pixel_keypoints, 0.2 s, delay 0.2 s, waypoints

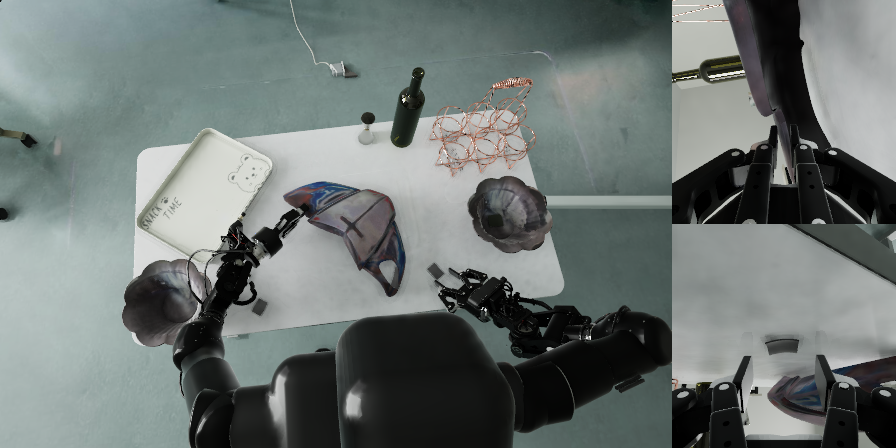R 297 147 1142, -48 -37 79, -78 60 -19, 50. L -90 -39 1161, 66 -64 40, -22 35 91, 14. Camera 1166, -1 -31 -95

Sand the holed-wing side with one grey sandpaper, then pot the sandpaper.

R637609505615562505595588504 L437524504468485501469481513
